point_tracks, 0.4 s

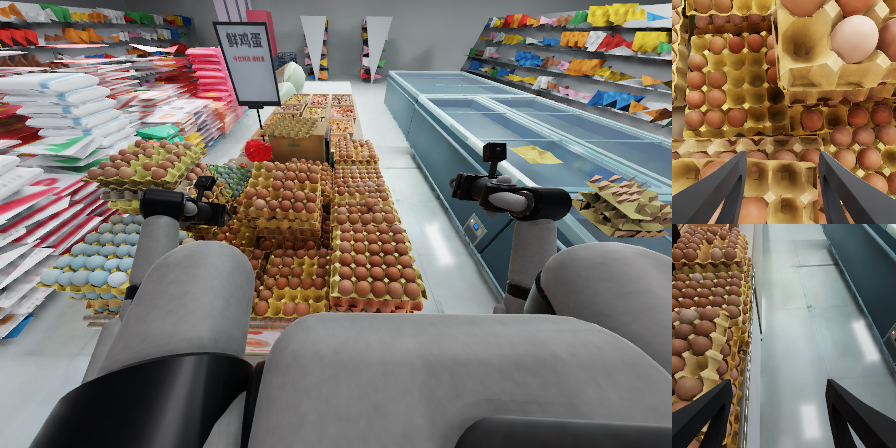R 381 -123 565, 7 -36 93, 100 7 -5, 60. L -374 -25 622, 5 6 100, 100 6 -5, 46. Base. Camera 738, 1 -70 -72
0: (490.5, 191.2, 0.454)
1: (449.3, 182.4, 0.567)
2: (476.6, 183.8, 0.563)
10: (193.6, 212.1, 0.502)
11: (232.5, 217.2, 0.620)
12: (213.3, 216.0, 0.624)
base: (0.000, 0.000, 0.000)

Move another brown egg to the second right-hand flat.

0: (490.5, 191.2, 0.454)
1: (449.3, 182.3, 0.567)
2: (476.6, 183.8, 0.563)
10: (182.8, 223.9, 0.511)
11: (222.4, 229.5, 0.628)
12: (203.7, 228.6, 0.631)
